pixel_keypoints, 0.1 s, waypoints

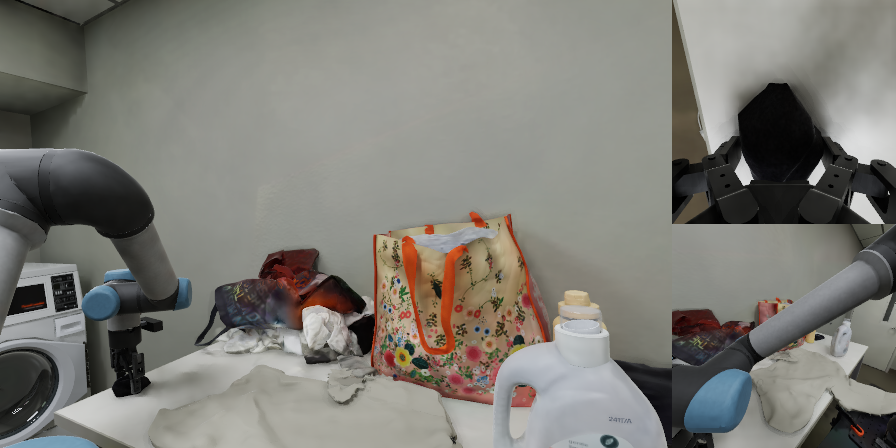R -547 424 960, 5 100 3, 81 -2 -59, 70. Camera 440, -5 -100 -3

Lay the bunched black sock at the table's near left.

R291673500285734504303748495
